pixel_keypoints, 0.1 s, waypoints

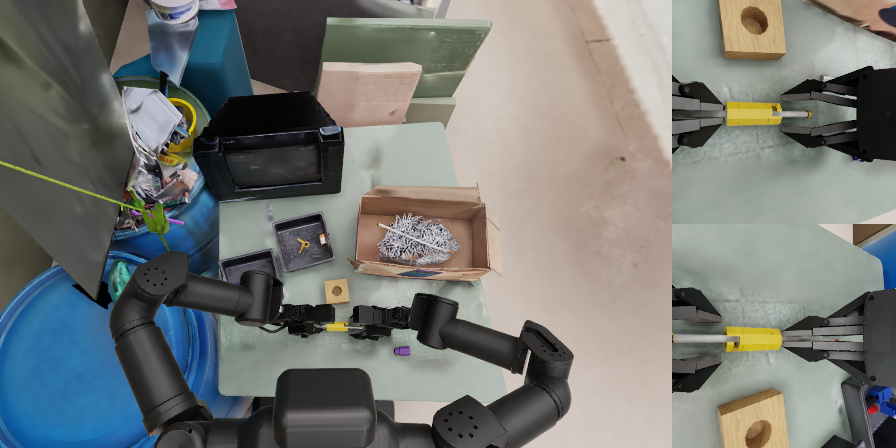R 56 303 1279, -63 29 72, 1 -92 39, 35. L -49 297 1267, 47 34 81, -2 92 -38, 7. Camera 1314, 2 -38 -92

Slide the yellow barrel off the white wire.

R548645497519658504519648493 L461641500483667495483635505
